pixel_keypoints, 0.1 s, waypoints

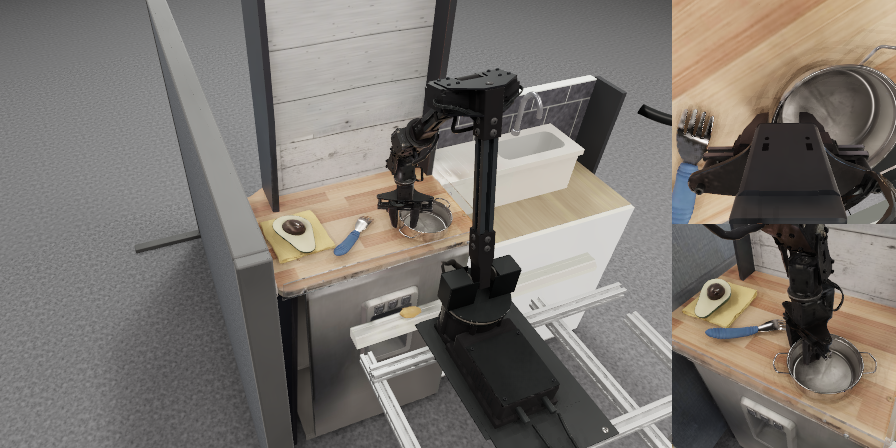R 128 -7 1001, 8 76 64, 98 5 -18, 24. Camera 675, 0 -75 -66

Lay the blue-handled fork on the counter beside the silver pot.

R563395471546474477577480472
